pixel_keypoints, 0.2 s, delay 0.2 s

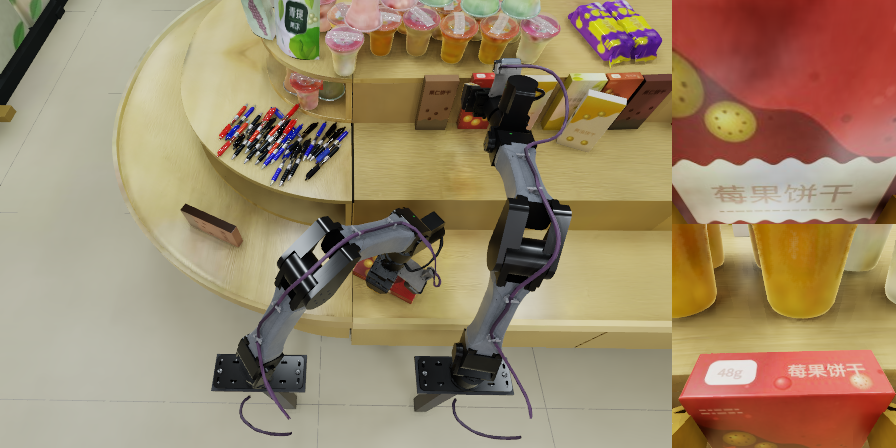R 363 -326 947, 3 -73 68, 100 2 -3, 73. L 121 121 1005, -14 43 89, -50 75 -43, 73. Camera 944, -2 -51 -86

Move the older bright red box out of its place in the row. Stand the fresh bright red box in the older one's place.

R660340449630297453662297454 L548525412540563441554526416
